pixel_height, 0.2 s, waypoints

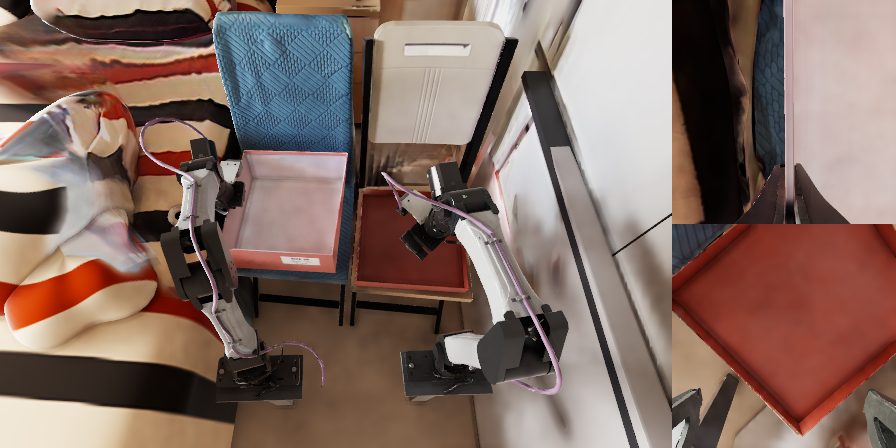R 190 769 430, -12 95 30, 72 -12 68, 88. L -301 829 574, 3 94 35, 100 0 -8, 3. Camera 976, -2 86 51, 100 2 0

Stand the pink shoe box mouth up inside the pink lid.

R433201296509574516501 L234201147501501501497
